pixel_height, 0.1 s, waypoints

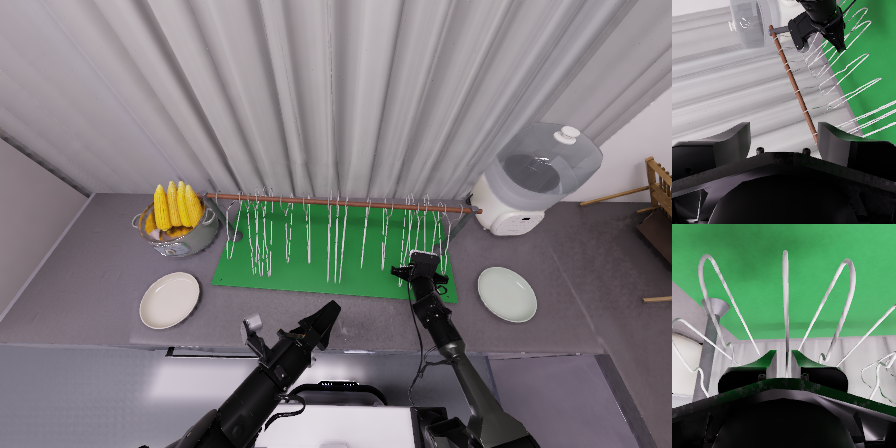R 256 705 292, 16 62 77, -98 1 20, 13. L -19 437 83, 60 27 76, -35 94 -7, 60. Camera 865, 0 85 53, 100 0 0

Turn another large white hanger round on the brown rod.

R425264200505499492508 L327314428501501500501
